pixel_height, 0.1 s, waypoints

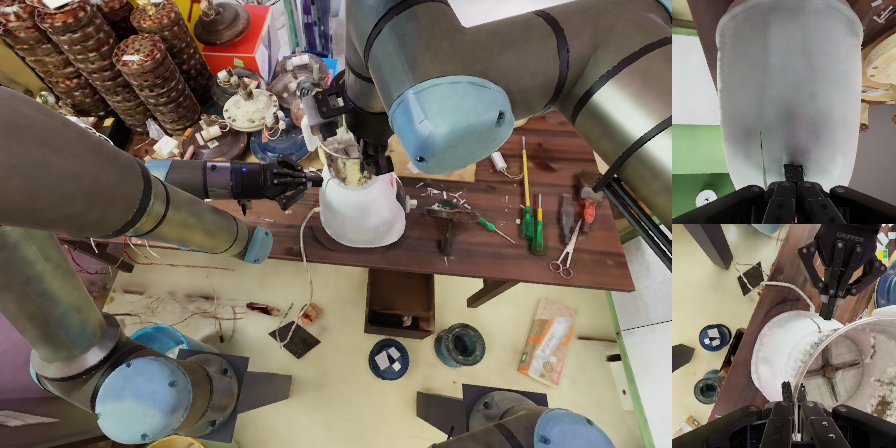R 26 432 321, -4 99 12, -29 -13 95, 4. L -69 560 371, 96 25 13, -13 0 99, 0. Camera 756, -5 90 43, 100 6 0

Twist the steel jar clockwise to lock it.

R361164323500514500496 L318181196500500500499
